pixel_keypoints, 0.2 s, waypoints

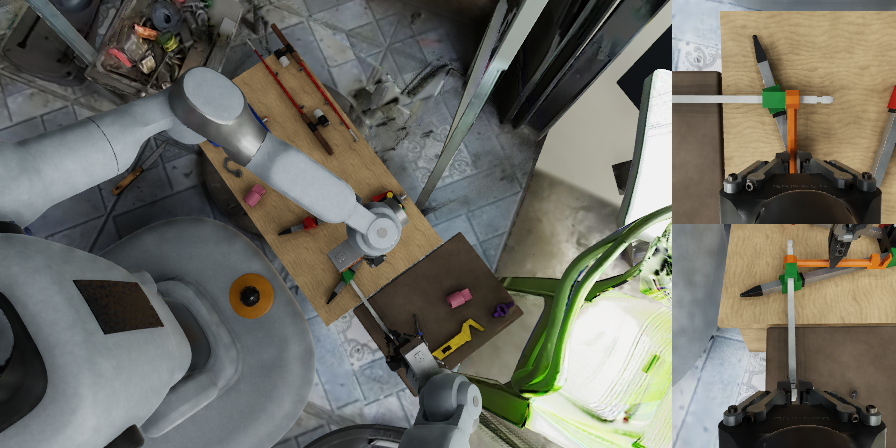R 116 243 1207, -28 -20 94, 82 -56 12, 7. L 65 68 1245, -1 20 98, -58 -80 16, 9. Camera 1424, 0 -21 -98

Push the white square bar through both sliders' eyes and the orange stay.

R572693501547663501554655501 L531532500525538499531550501
